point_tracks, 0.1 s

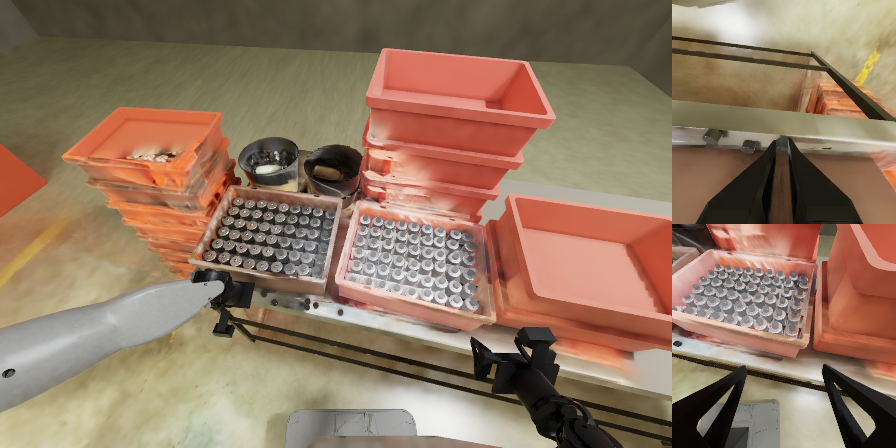R 335 249 535, 2 -28 96, 100 2 -2, 89. L -263 212 745, 5 36 93, -99 -8 8, 14. Base. Camera 743, 0 -60 -80
0: (538.8, 396.5, 0.420)
1: (470.0, 342.6, 0.536)
2: (522.9, 343.9, 0.534)
10: (227.4, 292.2, 0.634)
11: (240.1, 296.3, 0.747)
12: (251.4, 297.5, 0.744)
base: (0.000, 0.000, 0.000)

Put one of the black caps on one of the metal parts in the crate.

0: (538.7, 396.5, 0.420)
1: (470.0, 342.6, 0.536)
2: (522.9, 343.9, 0.534)
10: (220.9, 290.6, 0.598)
11: (236.6, 295.5, 0.711)
12: (246.3, 296.5, 0.709)
